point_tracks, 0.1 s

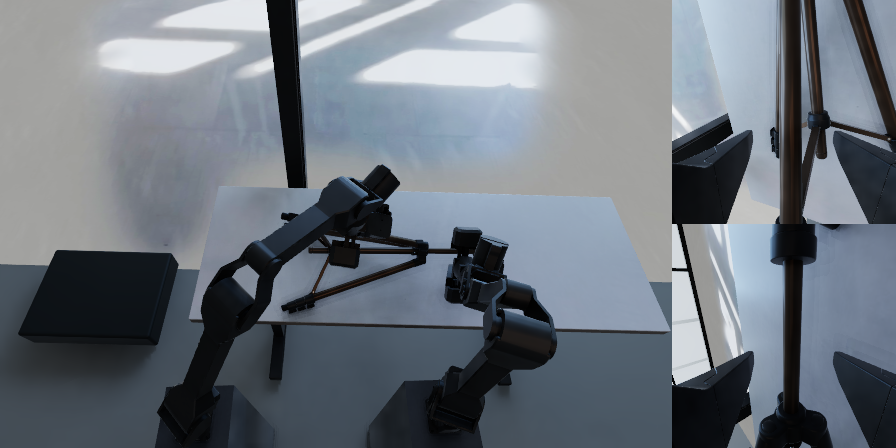R 298 79 1011, -2 -28 96, -5 96 28, 59. L 25 10 910, -3 17 99, -15 97 -17, 61. Camera 957, 3 -55 -84
0: (469.3, 274.1, 0.896)
1: (455.3, 240.4, 1.000)
2: (451.2, 269.5, 1.023)
10: (350.6, 219.0, 0.791)
11: (344.4, 245.8, 0.903)
12: (349.7, 211.3, 0.917)

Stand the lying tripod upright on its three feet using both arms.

0: (466.2, 269.8, 0.918)
1: (453.2, 237.2, 1.022)
2: (449.1, 266.0, 1.044)
10: (350.6, 220.4, 0.813)
11: (344.8, 246.2, 0.925)
12: (349.9, 212.6, 0.938)
